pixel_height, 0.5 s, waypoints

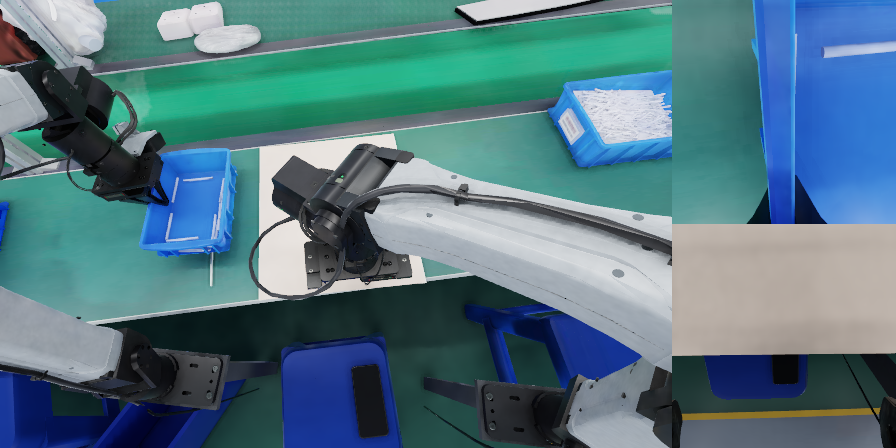R 11 471 131, 1 100 -1, 99 -1 11, 98. L -352 481 277, 13 99 -4, 99 -13 8, 4. Camera 556, -4 91 42, 100 5 0

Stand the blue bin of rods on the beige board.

R395245092499499500501 L199196082503497498496
